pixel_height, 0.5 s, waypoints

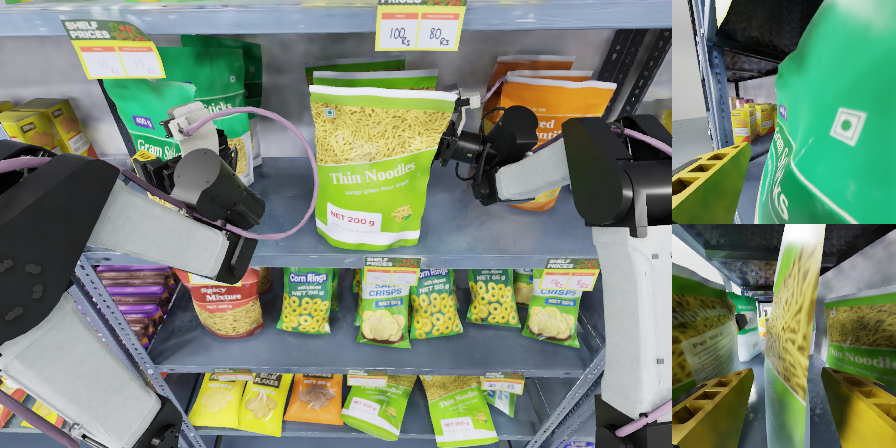R 127 265 619, -96 -18 20, 21 0 98, 68. L -256 232 494, -72 -22 65, 68 -5 73, 75. Camera 427, -1 62 79, 100 1 0

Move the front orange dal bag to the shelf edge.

R419132165501501500501 L172147195500499500501
